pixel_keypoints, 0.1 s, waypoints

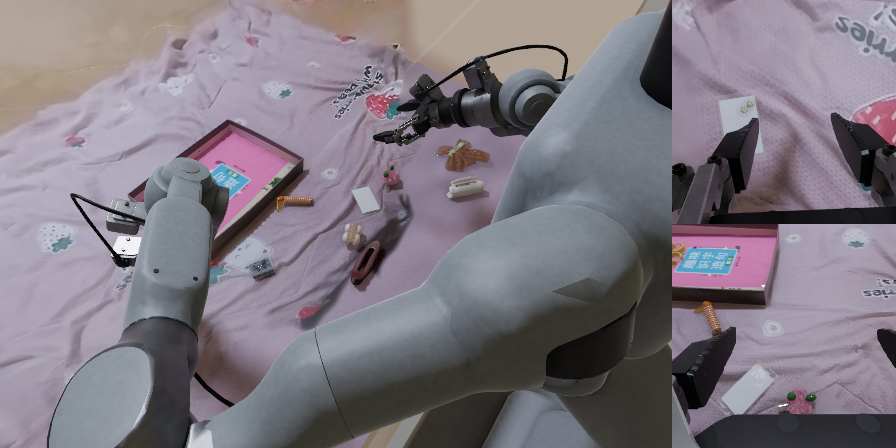R 101 -204 1039, -71 1 71, 51 -68 52, 100. L -315 129 900, -35 57 75, 3 -79 61, 53. Camera 858, 0 -61 -79

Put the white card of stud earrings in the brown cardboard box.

L327586477325608480317670475
